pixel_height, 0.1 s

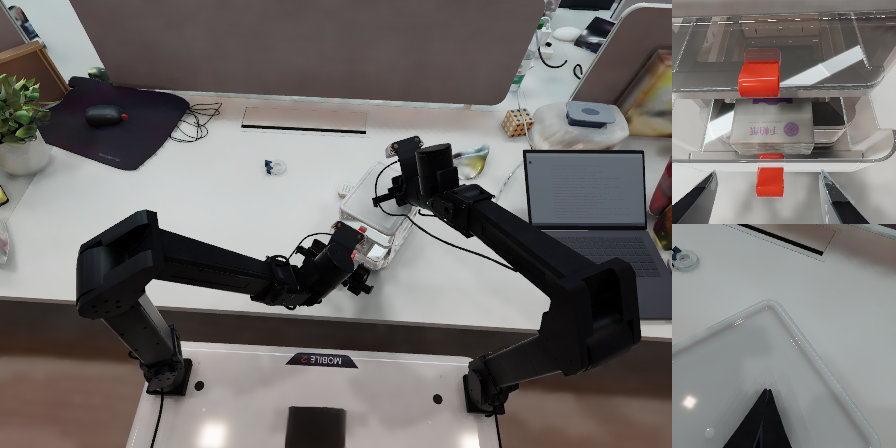R 143 660 545, -29 64 72, 93 0 38, 0. L 41 750 409, 43 60 68, 84 2 -54, 59. Camera 828, 2 83 55, 100 -2 0

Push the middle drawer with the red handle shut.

R397186163497501499500 L353252084504501497501
